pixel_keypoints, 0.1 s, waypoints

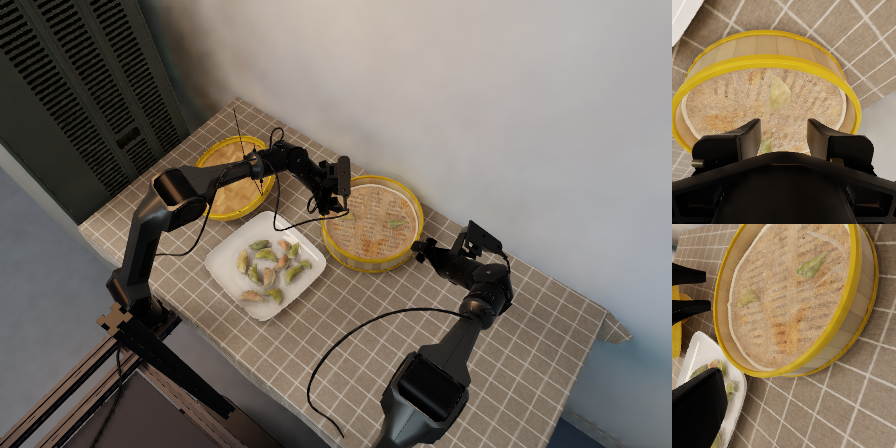R 205 67 991, -33 -19 92, 78 49 38, 75. L 7 -61 1146, 49 39 78, -2 -89 46, 44. Camera 1061, 0 -52 -85

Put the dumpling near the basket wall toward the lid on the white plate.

R625568501576529500609561502 L484431503508449503508485499
